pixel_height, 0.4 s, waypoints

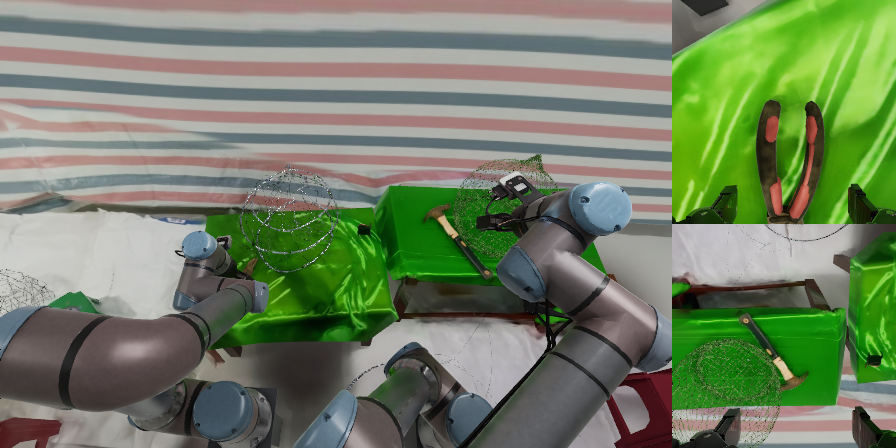R 380 661 444, 3 87 49, -100 0 6, 88. L -310 1048 495, 7 98 17, -91 0 41, 87. Camera 1076, 1 83 56, 100 -1 0

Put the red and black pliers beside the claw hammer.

L239282013499501500460
